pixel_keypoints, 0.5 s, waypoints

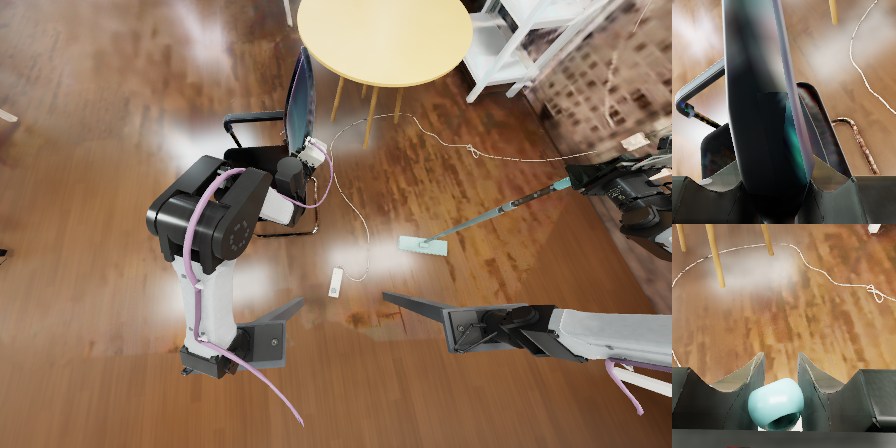R 624 -148 485, 3 -86 51, 100 1 -4, 22. L -118 -222 628, 9 -87 48, 85 32 43, 17. Camera 1452, 2 -28 -96

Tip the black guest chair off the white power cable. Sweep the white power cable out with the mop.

R755475566721423563729422562 L459439504469400496464396508
